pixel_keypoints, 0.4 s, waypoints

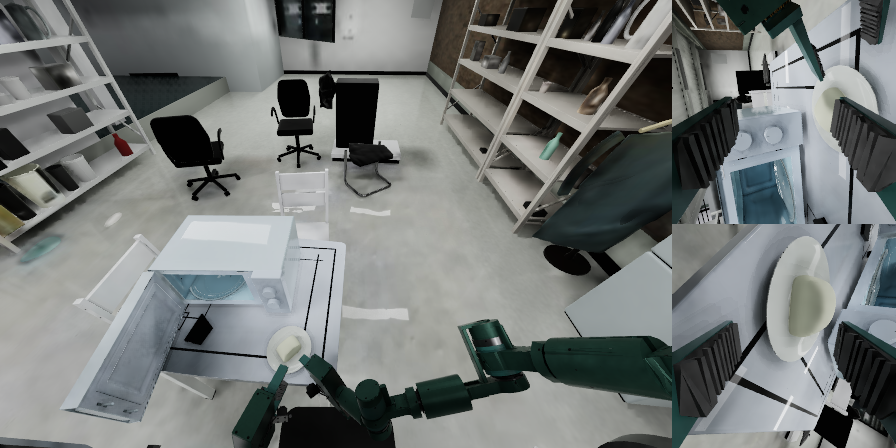R -84 449 718, -59 9 80, -47 -85 -25, 60. L -145 418 617, 28 -37 89, -9 91 41, 61. Base. Camera 877, -1 -73 -69

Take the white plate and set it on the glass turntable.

R494739515477720507469705520 L421808500447742495447719505 B500500500
